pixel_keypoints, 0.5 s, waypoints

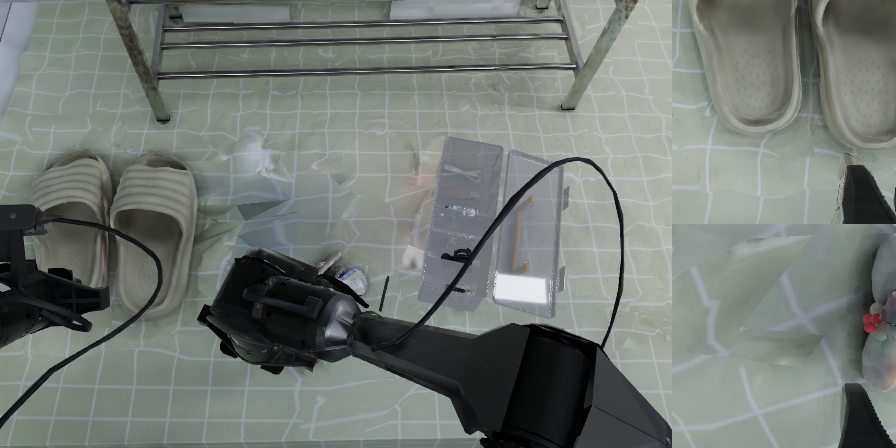R -90 157 732, -5 43 90, 93 36 -12, 25. L -288 66 632, -1 -6 100, 100 -2 0, 20. Camera 761, 0 -45 -89

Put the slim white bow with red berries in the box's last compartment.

R420654533411682529447706528 L166627500246592500212594500
